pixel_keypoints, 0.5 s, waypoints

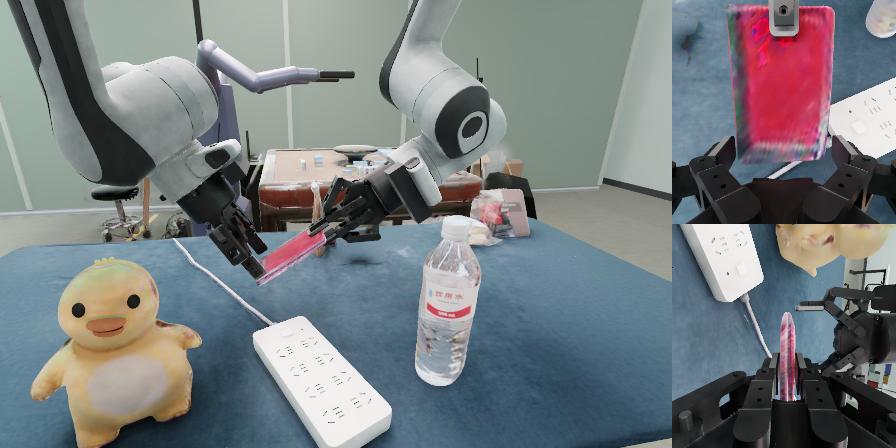R -23 14 590, -83 56 5, -54 -76 -35, 13. L -125 60 591, 54 75 37, 16 34 -93, 85. Camera 358, 0 -94 -33

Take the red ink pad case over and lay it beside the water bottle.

R604445495547513491541499498 L387435405422565399425522423
